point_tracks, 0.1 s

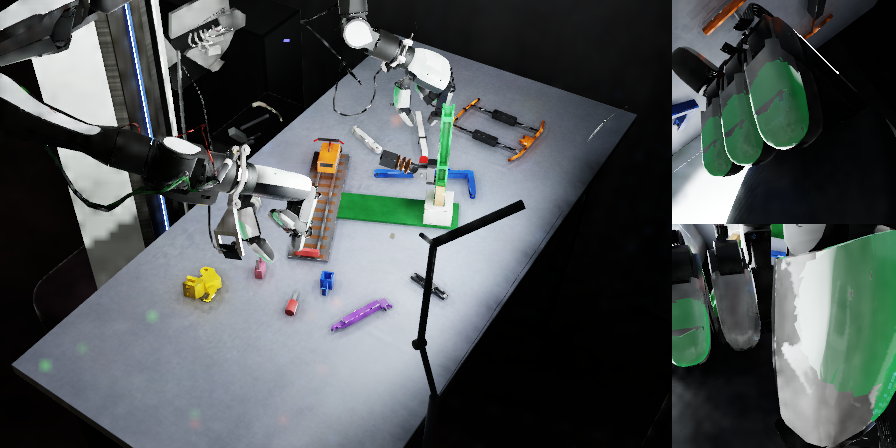R -84 40 1260, 0 71 71, -90 32 -31, 32, tips 34 100 73, 35 44 78, 22 75 8, 38 73 -4, 53 71 -16. L 182 -219 1663, 1 97 24, 100 -2 3, 26, tips 27 -99 79, 26 -47 80, 19 -74 16, 36 -73 4, 52 -73 -7. Camera 1044, 0 -71 -70
0: (279.4, 194.1, 1.175)
1: (298.2, 243.6, 1.268)
2: (268.8, 254.2, 1.252)
3: (0.034, 0.100, 0.073)
4: (0.035, 0.044, 0.078)
5: (0.022, 0.075, 0.008)
6: (0.038, 0.073, -0.004)
7: (0.053, 0.071, -0.016)
10: (422.5, 63.0, 1.634)
11: (432.5, 120.5, 1.664)
12: (410.9, 120.9, 1.663)
13: (0.027, -0.099, 0.079)
14: (0.026, -0.047, 0.080)
15: (0.019, -0.074, 0.016)
16: (0.036, -0.073, 0.004)
17: (0.052, -0.073, -0.007)

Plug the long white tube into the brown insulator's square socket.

0: (279.3, 194.1, 1.175)
1: (299.6, 243.1, 1.268)
2: (267.2, 254.7, 1.251)
4: (0.035, 0.045, 0.078)
10: (423.1, 62.1, 1.634)
11: (434.9, 119.5, 1.664)
12: (410.4, 120.1, 1.663)
13: (0.027, -0.098, 0.078)
